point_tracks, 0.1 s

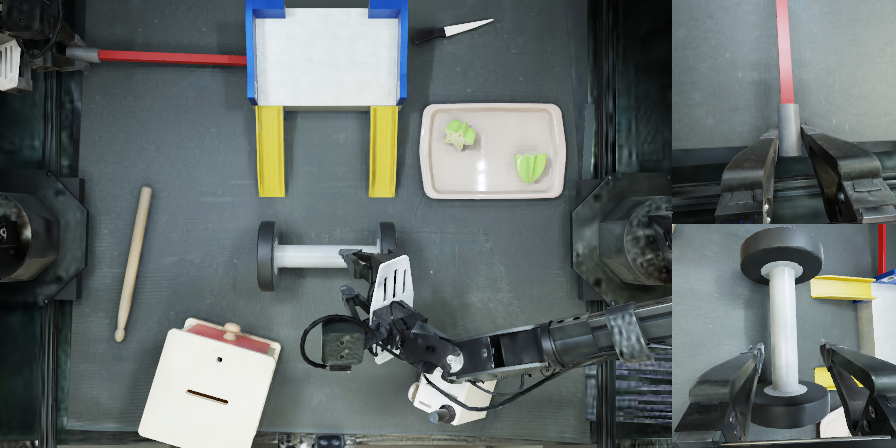R 14 66 748, -58 -38 72, 1 -89 -46, 50. L -385 -255 822, 58 2 81, 1 100 -3, 19. Camera 854, 1 -3 -100
0: (405.3, 315.9, 0.662)
1: (345.8, 293.3, 0.764)
2: (346.7, 250.4, 0.732)
10: (-6.1, 30.5, 0.724)
11: (80.8, 67.9, 0.821)
12: (80.9, 42.2, 0.822)

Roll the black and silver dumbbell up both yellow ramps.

0: (405.2, 315.9, 0.662)
1: (345.8, 293.6, 0.764)
2: (346.6, 250.2, 0.732)
10: (2.1, 32.1, 0.728)
11: (87.6, 63.7, 0.825)
12: (87.6, 50.8, 0.826)
